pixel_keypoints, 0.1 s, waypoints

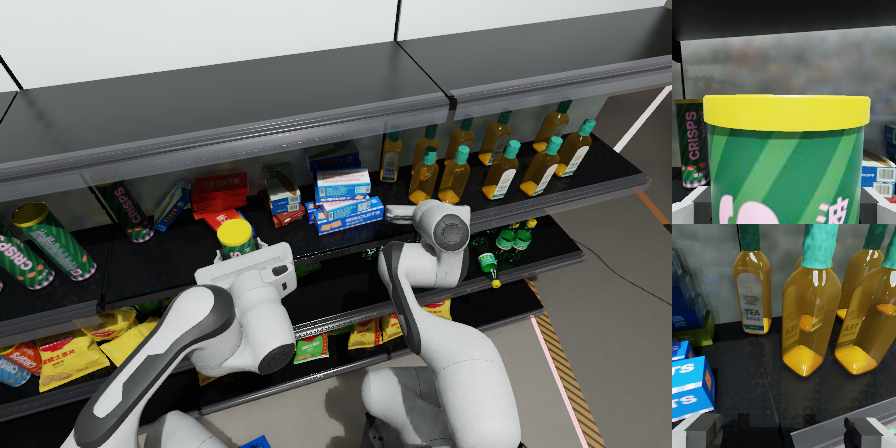R 227 -36 972, 2 -19 98, 100 2 -2, 65. L -212 55 803, -40 -61 68, 91 -29 28, 66. Camera 1248, -1 -66 -75

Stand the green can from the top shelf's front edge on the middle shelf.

R598470504572452503607455498 L437610531441541524407556531
